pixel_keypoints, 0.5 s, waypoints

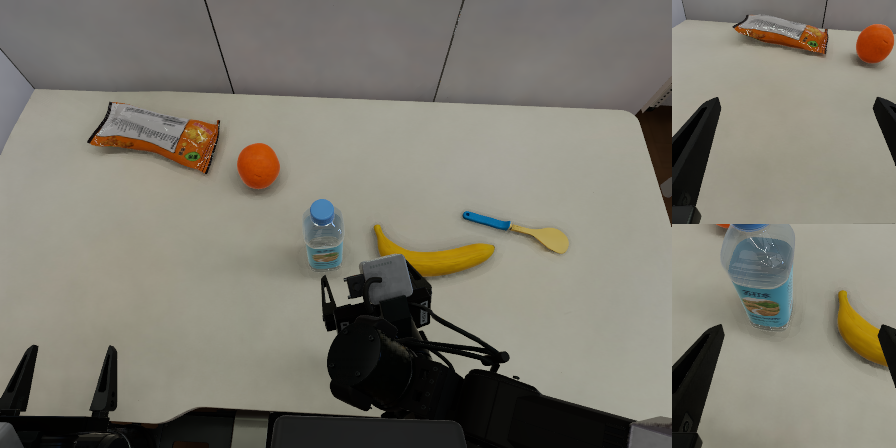R 37 65 546, -23 -57 79, 97 -22 12, 98. L -323 163 525, 1 -91 43, 100 -2 -7, 98. Camera 665, 0 -43 -90

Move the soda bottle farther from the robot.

R521678526456581525545556519
